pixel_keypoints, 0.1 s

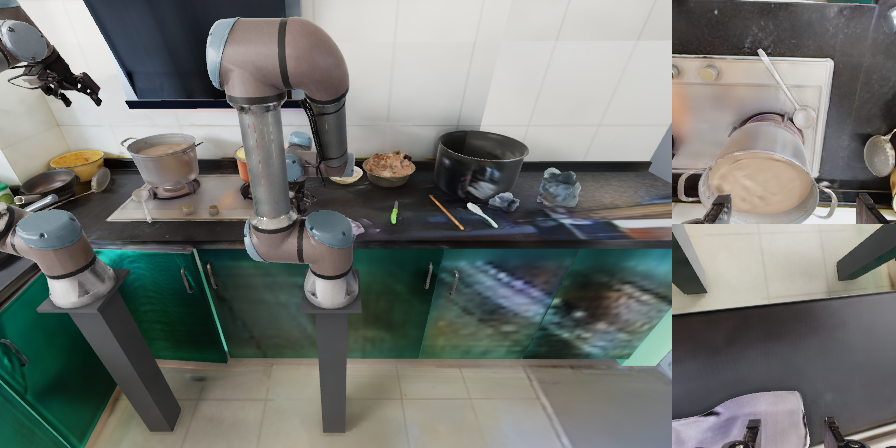R -173 -24 1192, -20 80 57, -97 -25 1, 47. L -775 -368 994, 1 46 89, -100 2 0, 88. Camera 676, 0 -83 -56

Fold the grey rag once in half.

R457450502459494502447489501
